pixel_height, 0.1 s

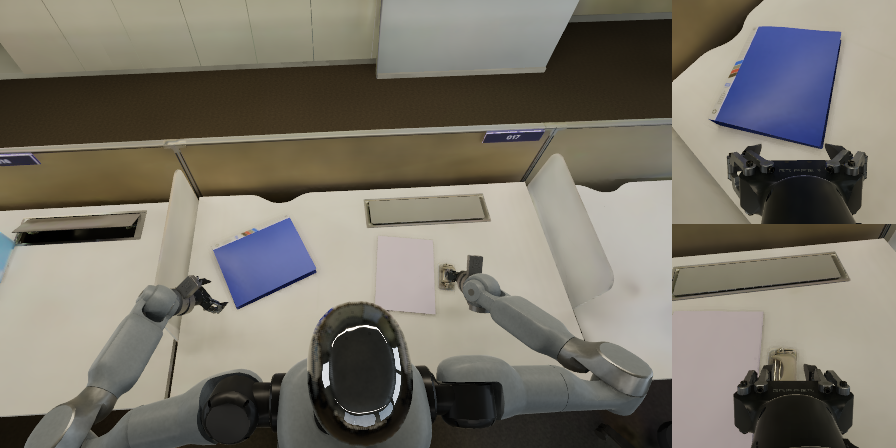R 412 1270 583, 6 82 57, 100 0 -10, 44. L -393 1239 494, 26 84 47, 67 18 -72, 93. Camera 1344, 0 85 52, 100 0 0

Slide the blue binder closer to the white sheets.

R455271075500500500501 L217291088495508507495
